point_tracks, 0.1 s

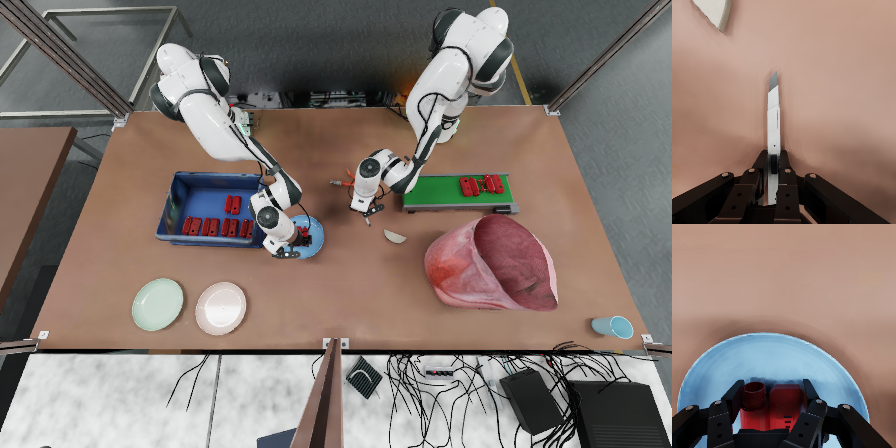R -157 92 1073, 12 33 94, -99 7 10, 65. L 118 -68 1131, 2 34 94, -91 40 -13, 14. Camera 1056, -2 -34 -94
0: (292.4, 237.2, 0.961)
1: (309.7, 244.3, 1.069)
2: (290.8, 245.6, 1.077)
10: (363.9, 197.8, 1.019)
11: (358.1, 210.8, 1.129)
12: (364.8, 207.9, 1.134)

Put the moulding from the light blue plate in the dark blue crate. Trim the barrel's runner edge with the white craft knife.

0: (290.2, 232.0, 0.920)
1: (305.1, 238.9, 1.030)
2: (295.1, 240.6, 1.035)
10: (364.0, 192.1, 0.979)
11: (359.4, 205.2, 1.091)
12: (363.7, 204.1, 1.093)
